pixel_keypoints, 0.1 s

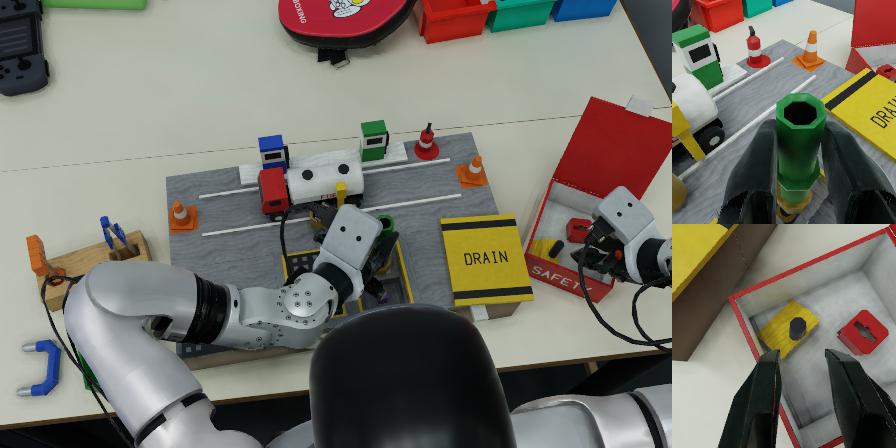R 331 33 850, -41 -8 91, 76 -57 30, 26. L 56 9 774, 56 -52 65, 81 51 -29, 22. Camera 849, 0 -47 -88

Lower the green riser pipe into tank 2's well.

R825554500734554499758521501 L489596495554521501534503496
